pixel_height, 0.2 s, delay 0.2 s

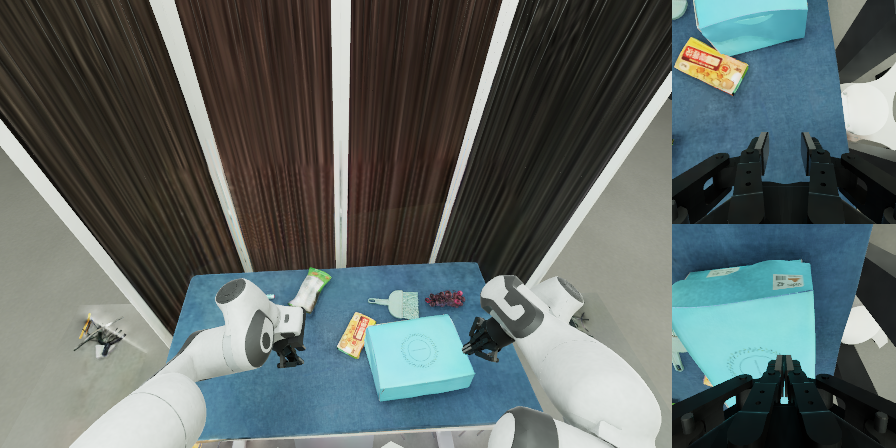R 354 947 409, -44 90 -1, 3 0 -100, 1. L -117 918 388, 34 94 -1, -4 0 -100, 30. Camera 1154, -1 73 69, 100 2 0

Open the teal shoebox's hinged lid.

R478346162498496521499 L318359199499500482471
